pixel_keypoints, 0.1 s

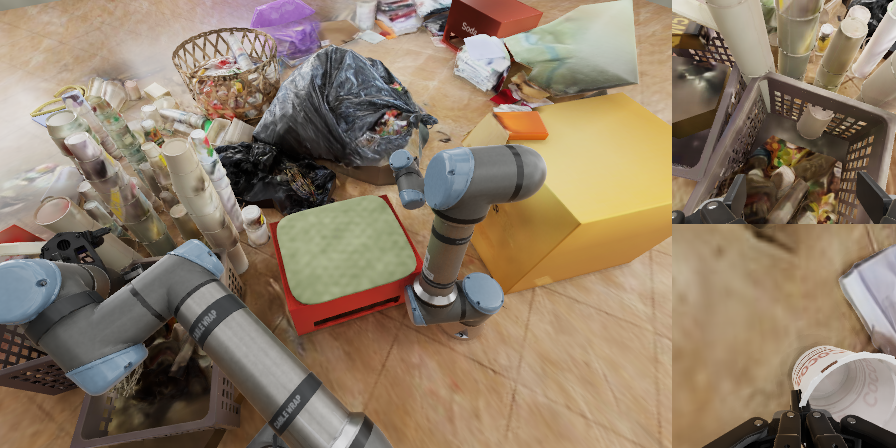R 361 -104 1260, 49 34 80, 78 -58 -22, 3. L -443 134 655, -23 19 96, 86 -43 29, 88. Camera 1016, -1 -59 -81

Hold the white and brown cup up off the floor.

R578441494586462493588460495
